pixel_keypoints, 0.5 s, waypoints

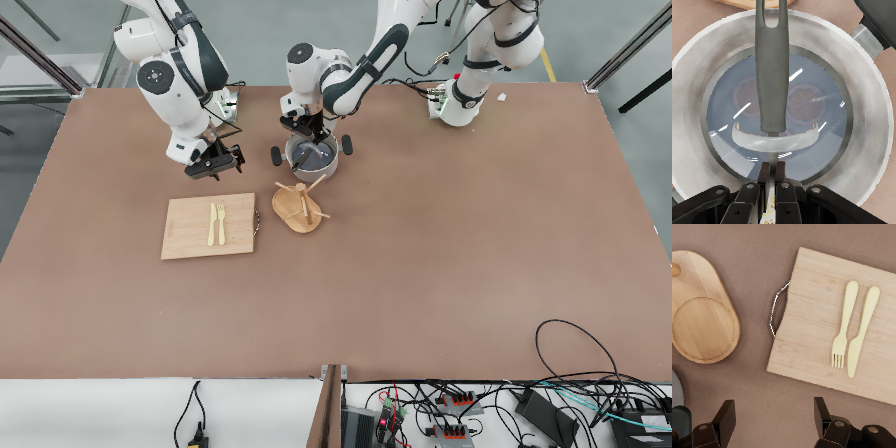R -338 -159 833, 2 35 94, -93 36 -12, 68. L -74 -315 1001, 4 33 94, -84 -49 21, 9. Camera 939, -2 -34 -94

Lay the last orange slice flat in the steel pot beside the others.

R376390500406419500381431501 L477341499475370502486379497
